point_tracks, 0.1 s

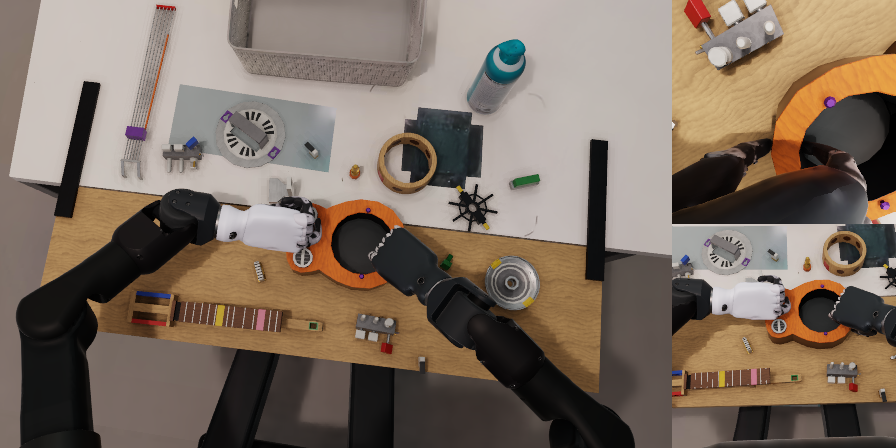R 95 76 1003, 0 19 98, -79 -60 12, 23, tips -16 95 167, -16 144 177, -33 104 137, -39 104 115, -53 104 115. L -51 -15 1000, 35 -28 90, 81 57 -13, 32, tips 42 105 148, 42 164 146, 50 116 106, 63 116 91, 86 113 82. Camera 1038, 0 -20 -98
0: (399.9, 259.2, 0.885)
1: (402.4, 276.6, 1.000)
2: (381.9, 261.1, 1.005)
3: (-0.016, 0.095, 0.167)
4: (-0.016, 0.144, 0.177)
5: (-0.033, 0.104, 0.137)
6: (-0.039, 0.104, 0.115)
7: (-0.053, 0.104, 0.115)
10: (274.8, 236.5, 0.893)
11: (318.3, 224.3, 0.997)
12: (293.6, 206.6, 1.004)
13: (0.042, 0.105, 0.148)
14: (0.042, 0.164, 0.146)
15: (0.050, 0.116, 0.106)
16: (0.063, 0.116, 0.091)
17: (0.086, 0.113, 0.082)

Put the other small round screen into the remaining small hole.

0: (399.9, 259.1, 0.885)
1: (396.9, 272.4, 1.002)
2: (387.4, 265.2, 1.004)
3: (-0.017, 0.095, 0.167)
4: (-0.016, 0.143, 0.177)
10: (275.3, 236.7, 0.894)
11: (310.8, 218.7, 1.000)
12: (301.3, 211.9, 1.003)
